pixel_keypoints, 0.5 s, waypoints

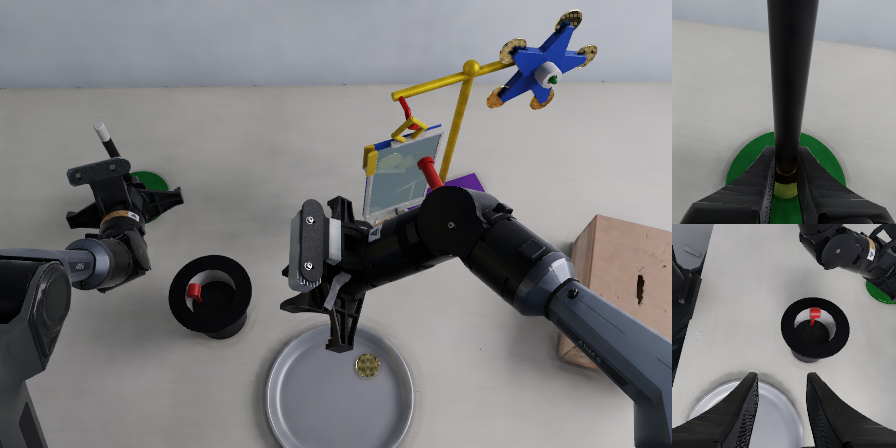R -46 70 669, -70 33 63, 1 -88 47, 32. L -320 -59 951, -21 -48 85, 97 -23 11, 13. Camera 862, -1 -47 -88

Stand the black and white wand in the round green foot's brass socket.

R539548500457633498459560501 L289499501311439501280449500
